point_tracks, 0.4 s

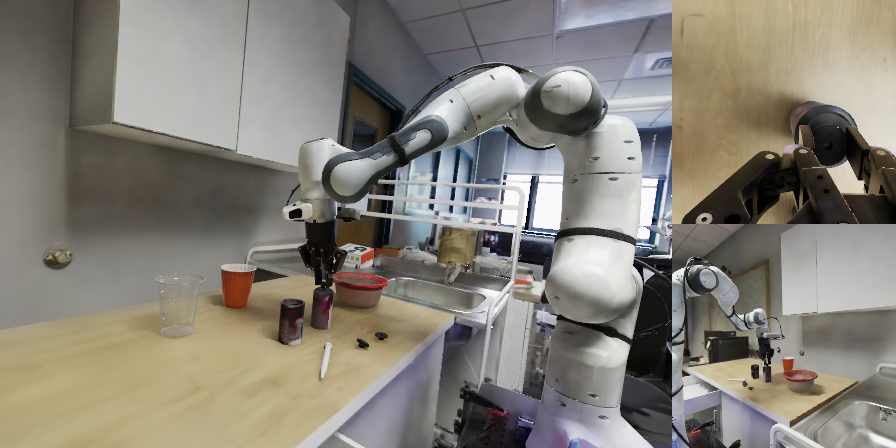R -31 145 826, 5 97 24, 83 10 -55, 30. Camera 464, 9 -99 -6
0: (321.0, 235.5, 0.798)
1: (315.9, 279.0, 0.840)
2: (331.8, 282.8, 0.812)

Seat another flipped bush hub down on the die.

0: (322.7, 235.2, 0.798)
1: (321.9, 279.7, 0.833)
2: (328.3, 281.3, 0.821)
